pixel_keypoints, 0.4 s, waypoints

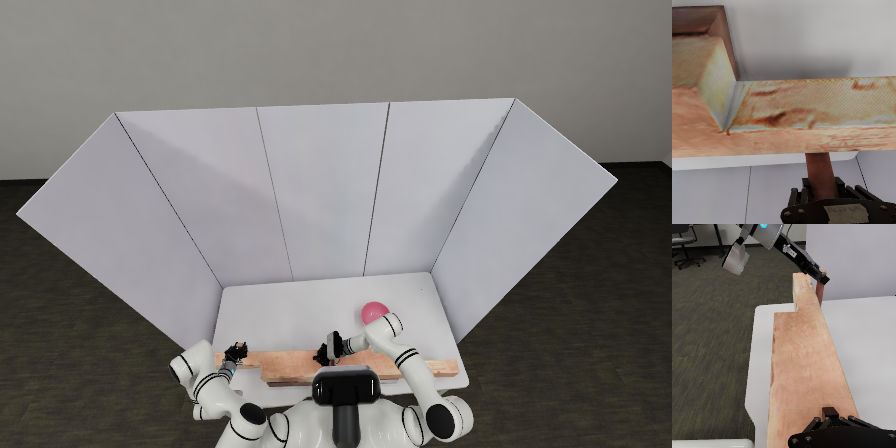R -85 569 1183, -72 47 50, -3 -75 66, 0. L -408 520 1188, -2 -17 98, -100 2 -2, 30. Camera 1421, 1 -66 -75

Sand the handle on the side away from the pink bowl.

R500690501481704501481697501 L388710499396683499401682499
